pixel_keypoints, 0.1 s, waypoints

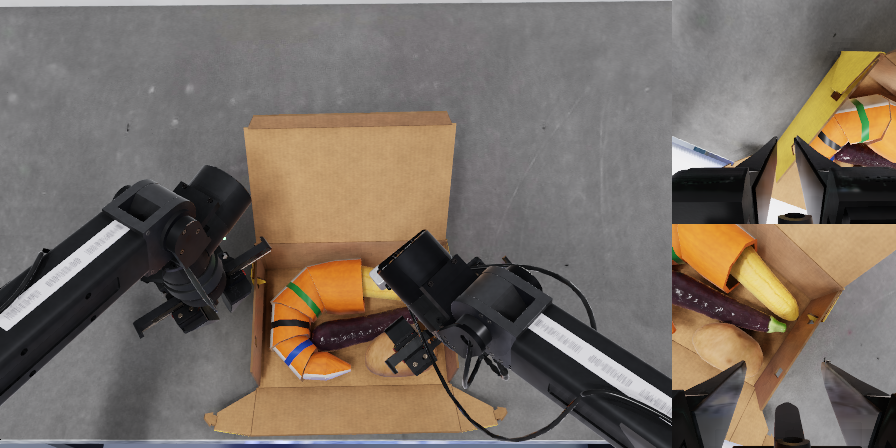R 127 106 759, 4 9 100, 78 -62 2, 65. L -139 107 779, 11 47 88, 83 -53 18, 16. Camera 848, -1 -46 -89

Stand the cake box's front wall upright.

R619679484581702487630616485 L343593493391645489365679482
